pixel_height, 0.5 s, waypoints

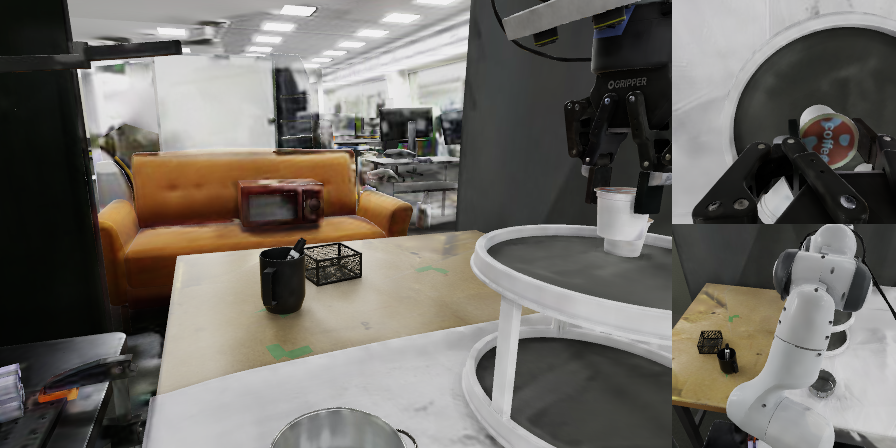R 268 69 395, 1 100 -1, -25 1 97, 50. Camera 331, 0 23 97, 100 0 0

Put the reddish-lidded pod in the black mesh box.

R615190269500499502460
